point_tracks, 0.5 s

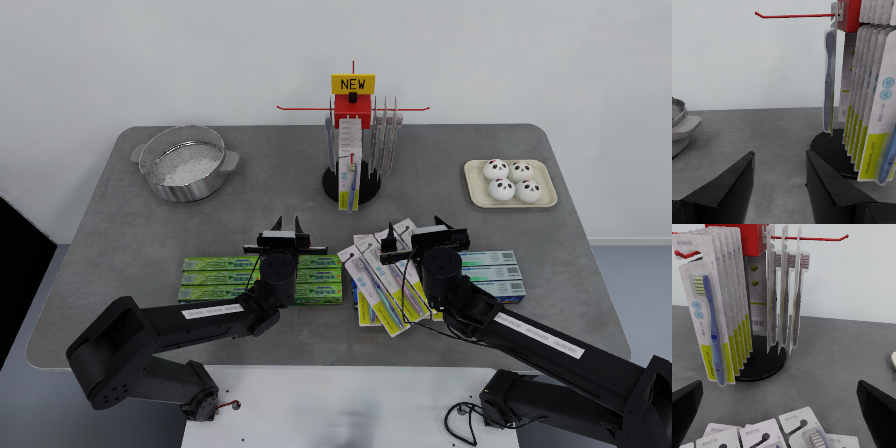R 159 1 828, -14 -68 72, 99 -13 7, 92. L -103 -5 879, 2 -77 64, 100 2 -1, 30. Camera 918, -2 -56 -83
0: (431.9, 269.1, 0.742)
1: (386.9, 228.0, 0.824)
2: (440.4, 220.9, 0.832)
10: (282.8, 268.3, 0.803)
11: (300.2, 222.1, 0.879)
12: (277.1, 221.5, 0.879)

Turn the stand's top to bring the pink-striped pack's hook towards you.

0: (408.0, 249.0, 0.729)
1: (362.3, 210.6, 0.810)
2: (416.4, 201.2, 0.819)
10: (248.6, 277.6, 0.774)
11: (269.6, 231.9, 0.858)
12: (246.2, 231.8, 0.858)
